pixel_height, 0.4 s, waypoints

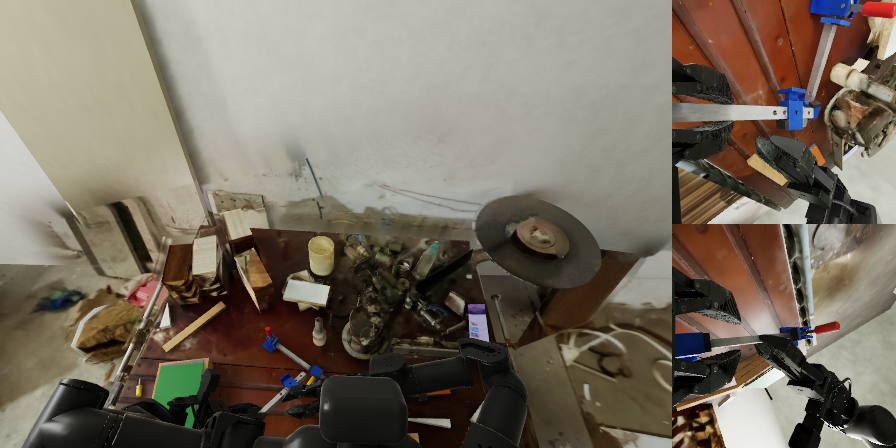R -138 1121 299, -92 39 -8, -38 -76 53, 34. L -210 1140 280, 76 61 22, 59 -52 -62, 20. Camera 1226, 1 74 68, 100 -1 0

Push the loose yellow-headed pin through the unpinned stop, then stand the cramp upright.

R285402104519496503499 L262414086500500500480
